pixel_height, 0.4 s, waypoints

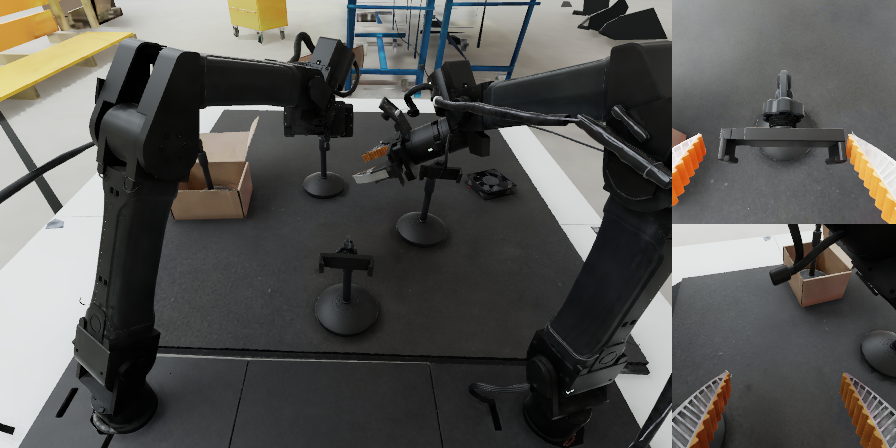R 53 343 562, -83 51 21, 26 2 97, 71. L -37 350 731, -3 62 79, 100 3 2, 89. Camera 561, 0 65 76, 100 0 0

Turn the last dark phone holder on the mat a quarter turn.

R366166218500500500499 L321132196503500498501
